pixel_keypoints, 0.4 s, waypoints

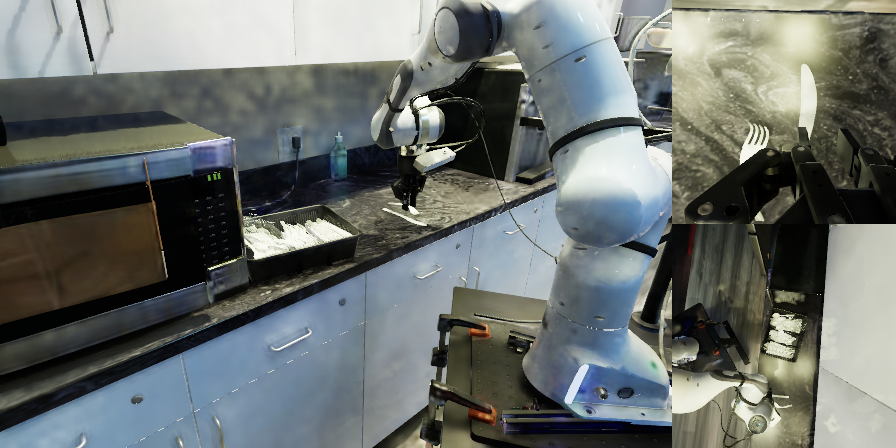R 223 -59 1235, 6 88 48, -77 35 -53, 29. Camera 502, -1 -92 -40

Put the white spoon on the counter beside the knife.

R533372395537435392527440393
